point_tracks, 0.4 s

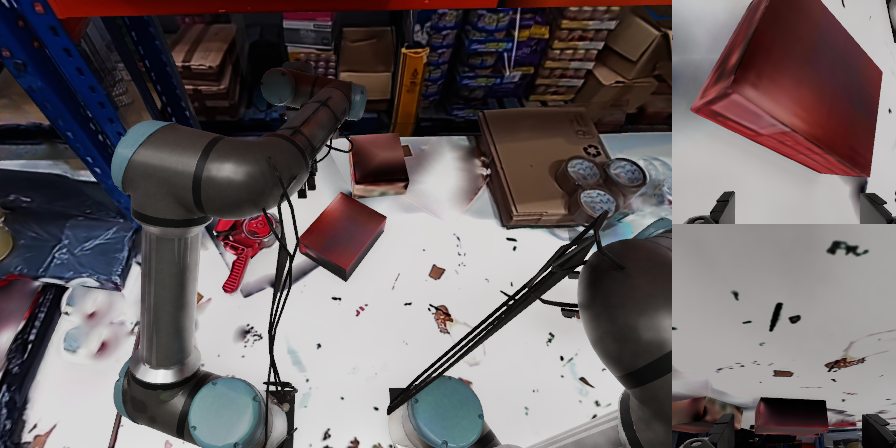R 482 145 862, -76 0 64, -41 77 -49, 87. L -75 -77 1070, 5 95 30, -20 30 -93, 87. Camera 950, -1 -54 -84
0: (634.4, 299.4, 0.785)
1: (567.6, 271.7, 0.889)
2: (560.6, 315.1, 0.836)
10: (304.0, 148.3, 1.034)
11: (301.6, 199.5, 1.020)
12: (312.3, 190.0, 1.120)

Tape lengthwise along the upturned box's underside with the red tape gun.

0: (634.3, 299.5, 0.785)
1: (567.6, 271.6, 0.889)
2: (560.5, 315.1, 0.836)
10: (290.0, 153.4, 1.004)
11: (294.0, 206.9, 1.006)
12: (295.5, 191.5, 1.104)
